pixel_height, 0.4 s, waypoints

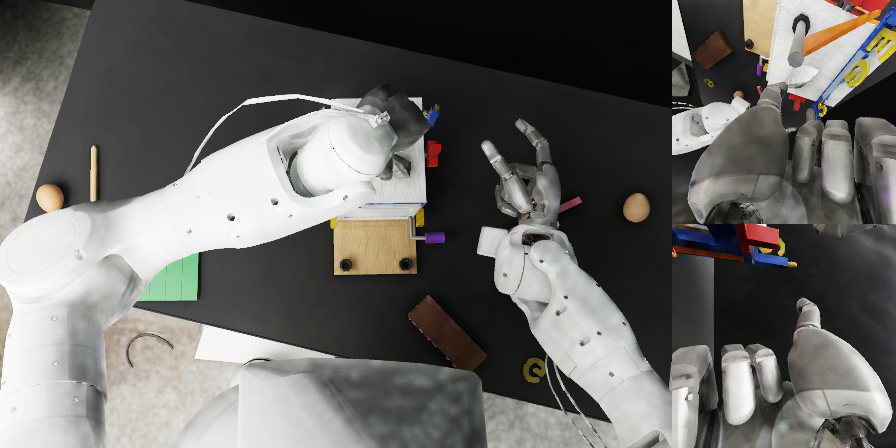R 256 852 261, -65 5 76, -63 -59 -50, 93, tips -62 -44 199, -62 -158 197, -24 -78 96, -5 -82 91, 16 -87 80. L 86 789 230, -2 100 1, 45 0 89, 51, tips -50 65 199, -49 126 199, -25 77 99, -5 79 94, 14 83 85. Camera 1012, 0 99 15, 100 0 0

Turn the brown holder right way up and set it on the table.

R492240112492488454500 L394151223500500500503t500500500i500500500
